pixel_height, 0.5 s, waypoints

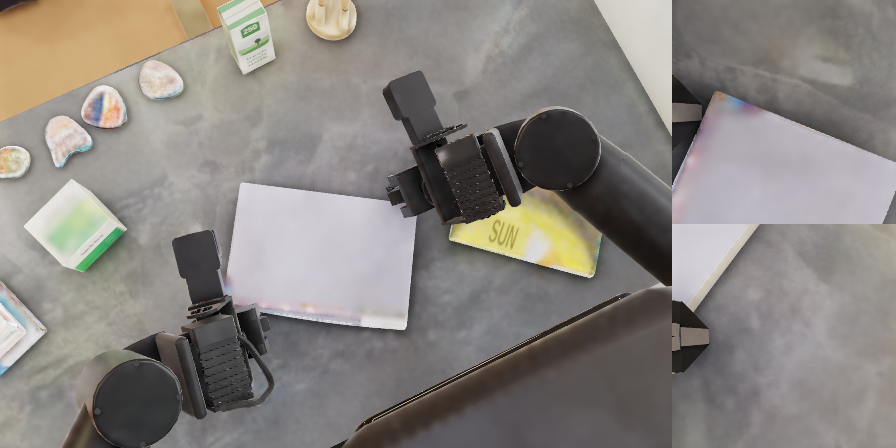R 85 893 211, -26 96 14, 88 18 44, 0. L -125 895 38, -3 98 22, 97 -3 26, 0. Camera 919, 0 98 18, 100 0 0

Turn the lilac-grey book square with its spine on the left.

R410241024487497511500 L222295025501490499500
